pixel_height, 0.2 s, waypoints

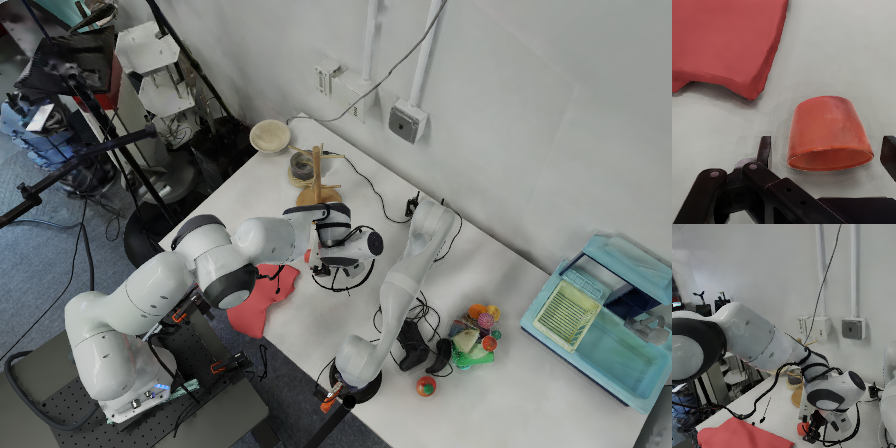R -62 1454 614, -53 82 22, 18 -15 97, 80. Camera 1484, 1 89 45, 100 -1 0

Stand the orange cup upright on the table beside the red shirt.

R316257029500500500499
